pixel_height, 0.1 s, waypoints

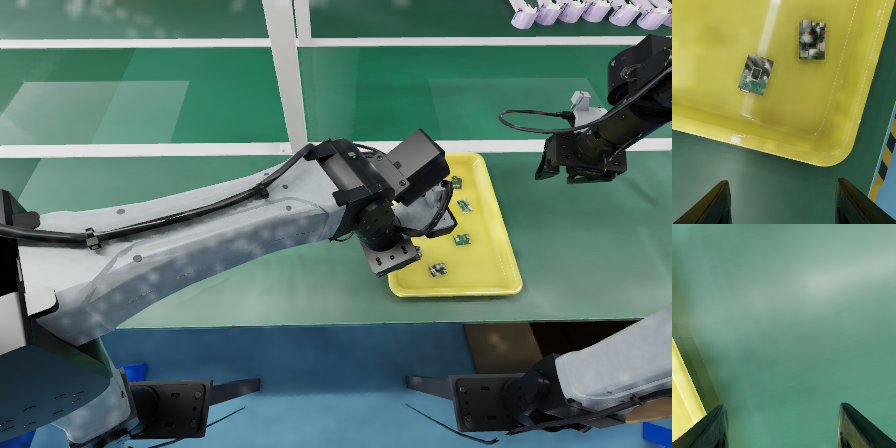R 422 442 326, 10 98 15, 97 -6 -23, 54. L 99 447 175, 38 92 6, 30 -6 -95, 53. Camera 552, 1 89 45, 100 -1 0

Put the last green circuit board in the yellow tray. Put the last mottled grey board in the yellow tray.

R574168137505495501501 L388241134504503494501
